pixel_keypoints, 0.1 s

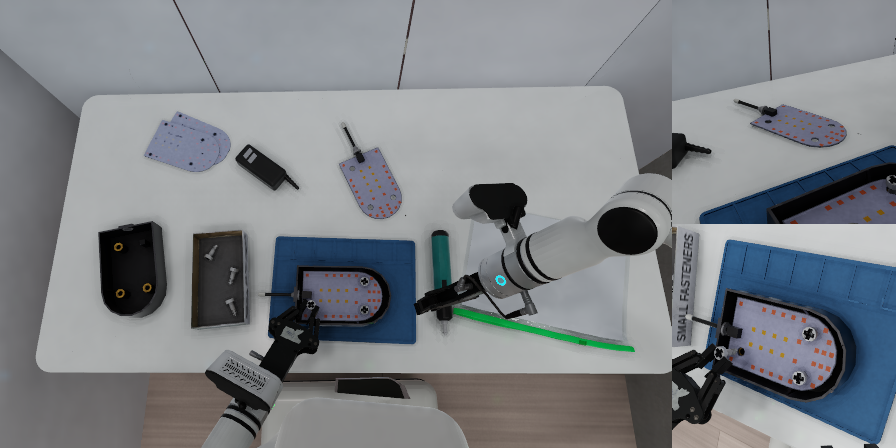R 145 127 678, -44 41 80, 86 -8 51, 22. L -49 152 769, 41 -63 66, 90 41 -16, 16. Camera 852, -3 -28 -96

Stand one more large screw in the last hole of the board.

R647586500583625502601618498 L440716502481635502466625501
